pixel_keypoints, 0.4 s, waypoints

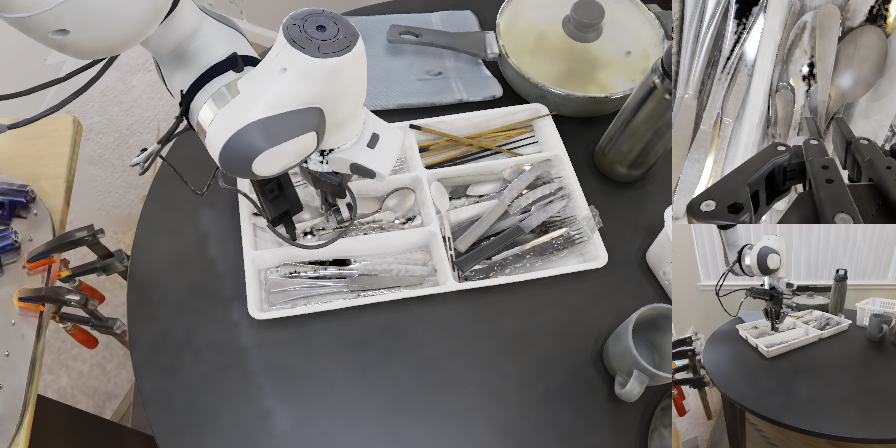R -9 -22 819, 1 45 89, -39 -82 42, 16. Camera 766, -2 -45 -89

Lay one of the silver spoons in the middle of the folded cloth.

R495419521501500517491468519
